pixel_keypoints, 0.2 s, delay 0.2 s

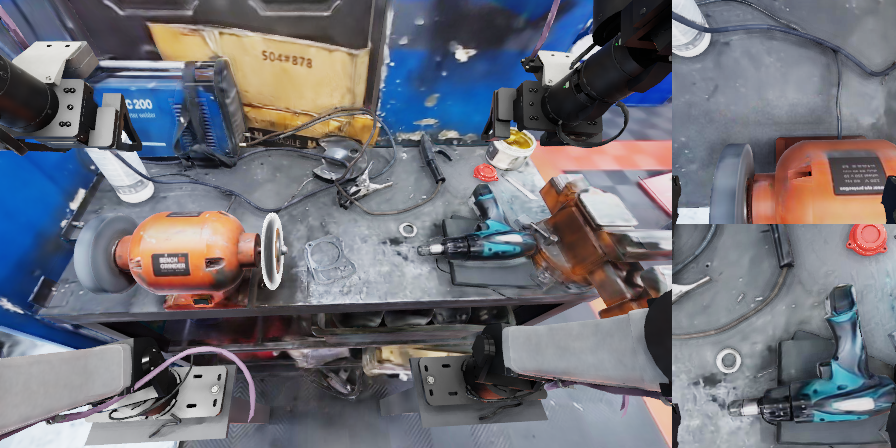R 286 -138 448, -3 13 99, 100 7 2, 90. L -321 -109 382, -3 15 99, 100 -1 3, 90. Camera 563, 3 -57 -82

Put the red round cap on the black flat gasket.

R692316848644359786691389727
